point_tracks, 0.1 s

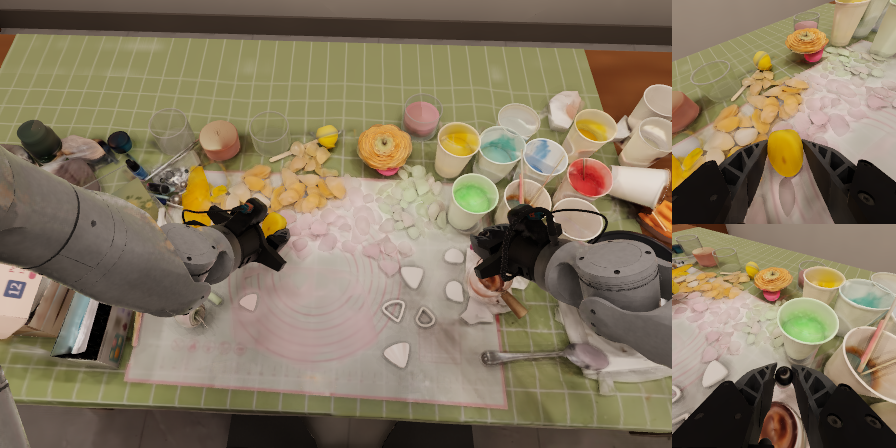R 243 23 742, -33 -24 91, 88 -43 21, 20. L -108 2 785, 37 -23 90, 78 60 -17, 37. Camera 748, 0 -44 -90
0: (535.9, 260.3, 0.633)
1: (472.6, 243.2, 0.738)
2: (492.2, 232.7, 0.746)
10: (234.8, 243.0, 0.677)
11: (286.8, 234.9, 0.780)
12: (262.0, 215.2, 0.790)

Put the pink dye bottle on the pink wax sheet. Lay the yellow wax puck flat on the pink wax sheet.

0: (535.8, 260.4, 0.633)
1: (474.1, 242.4, 0.739)
2: (490.6, 233.5, 0.746)
10: (230.5, 277.5, 0.651)
11: (289.0, 277.2, 0.748)
12: (271.6, 254.3, 0.763)
